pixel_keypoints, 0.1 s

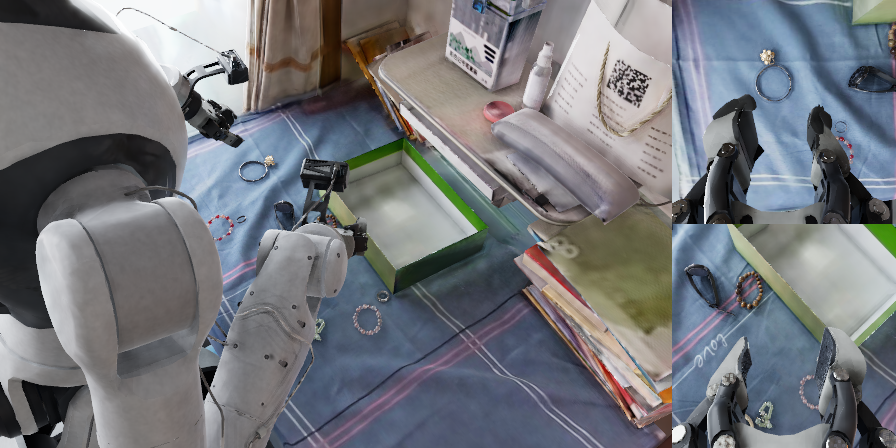R 9 13 994, 21 -17 96, 98 10 -19, 59. L -200 -173 1164, 51 31 80, 48 67 -57, 41. Camera 920, 1 -64 -77

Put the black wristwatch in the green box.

R482513527472497524515500530 L349326502398382504387358501
